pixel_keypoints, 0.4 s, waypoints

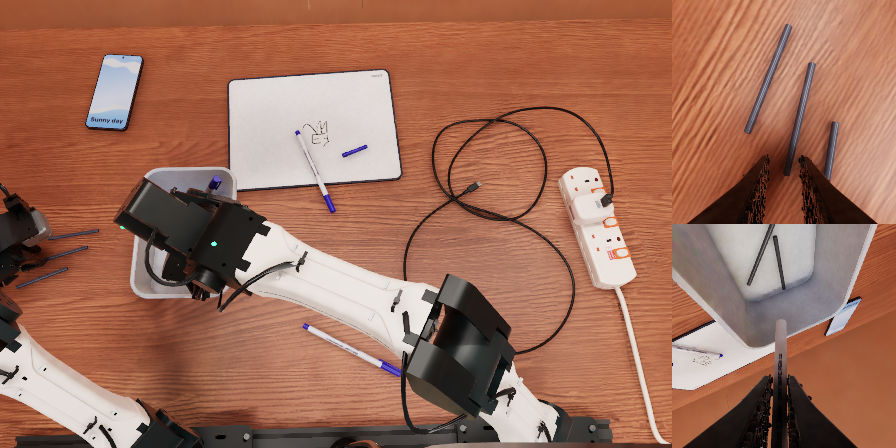R -183 -26 798, -24 -31 92, -92 -24 -32, 8. L -481 52 930, 36 12 93, 50 81 -30, 19. Camera 905, 0 -35 -93

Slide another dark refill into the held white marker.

R371514500376475499360469501 L143542509213565507207539507
